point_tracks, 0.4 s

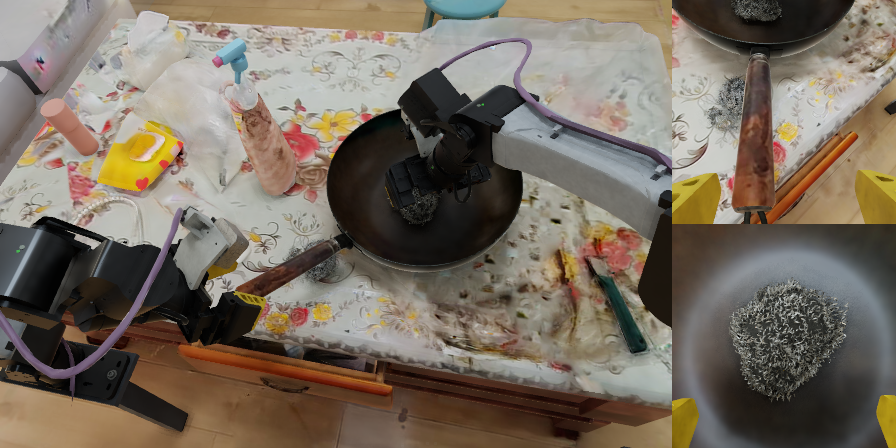R 151 -63 768, -6 20 98, 94 -32 12, 93. L -119 77 600, 69 0 73, 59 58 -56, 70. Camera 724, -10 -53 -84
0: (451.2, 160.5, 0.650)
1: (397.2, 195.9, 0.761)
2: (460.8, 174.1, 0.775)
10: (150.3, 295.7, 0.513)
11: (260.1, 309.0, 0.575)
12: (225.7, 262.7, 0.625)

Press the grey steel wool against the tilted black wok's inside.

0: (462.4, 142.4, 0.606)
1: (402.3, 180.2, 0.717)
2: (470.9, 157.9, 0.730)
10: (137.8, 304.4, 0.520)
11: (242.0, 316.5, 0.596)
12: (205.7, 268.9, 0.637)
